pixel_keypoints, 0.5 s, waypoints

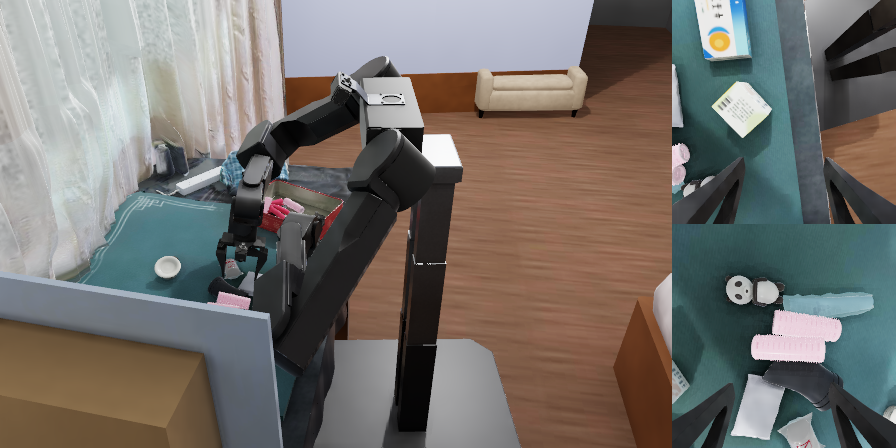R -231 120 1493, -16 94 31, -98 -13 -11, 72. L -61 118 1453, 7 65 75, 95 18 -24, 61. Base. Camera 1035, 0 -83 -56

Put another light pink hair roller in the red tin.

R409517508424589508383582507 L468527500491580499457570501 B500500501
